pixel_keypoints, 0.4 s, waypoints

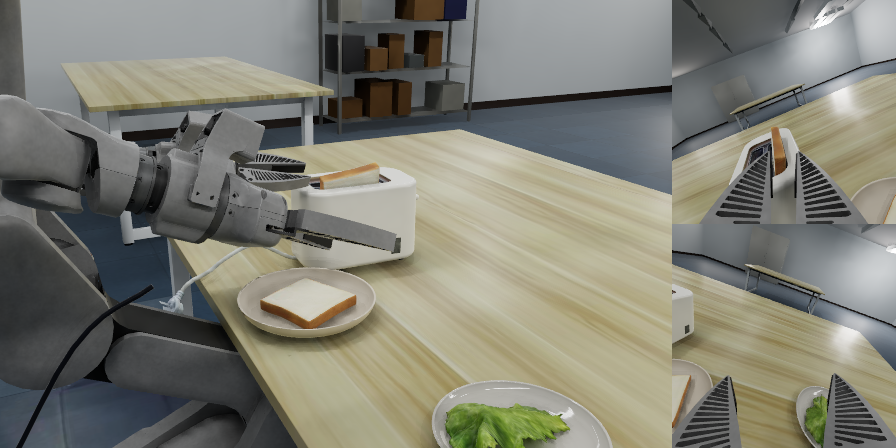R 21 20 746, 83 24 51, 53 -2 -85, 119. L -63 -85 1084, 94 3 35, 25 65 -72, 29. Camera 483, 0 -94 -34

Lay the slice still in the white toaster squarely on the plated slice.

R428489500489525498552525503 L398412498470430506459410511
